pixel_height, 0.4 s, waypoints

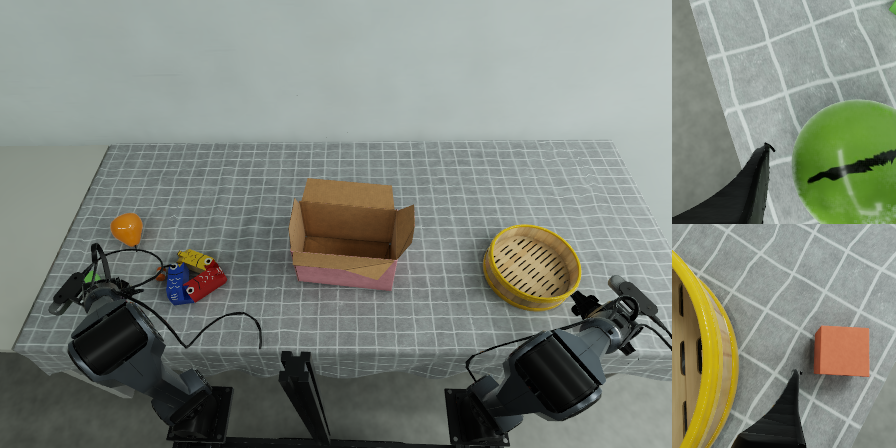R 560 855 314, 46 85 26, 47 1 -88, 59. L -569 887 354, -43 89 15, 34 1 94, 96. Camera 939, -2 82 57, 100 2 0

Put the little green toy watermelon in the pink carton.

R599323083500500500501 L108316047500500500467
